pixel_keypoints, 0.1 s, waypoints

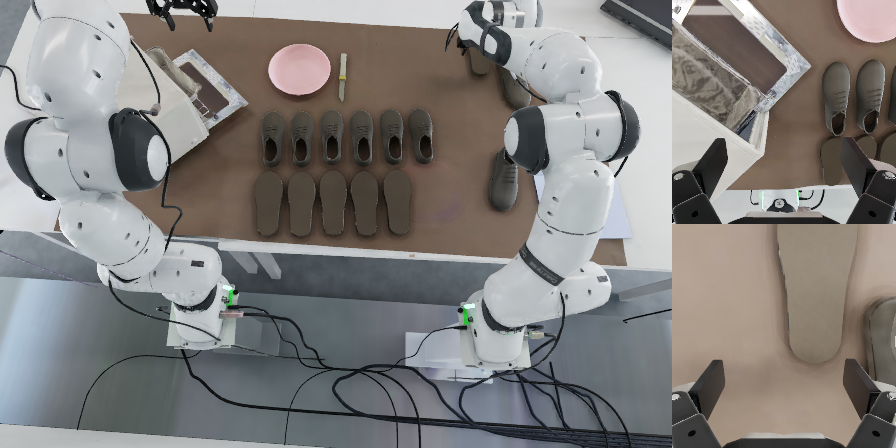R 434 -524 1244, 2 14 99, 100 6 -3, 88. L -342 -463 964, 3 41 91, 100 5 -5, 88. Camera 1085, 0 -33 -94

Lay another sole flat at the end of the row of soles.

R659197533626232530662234531 L338143500381212500335210500
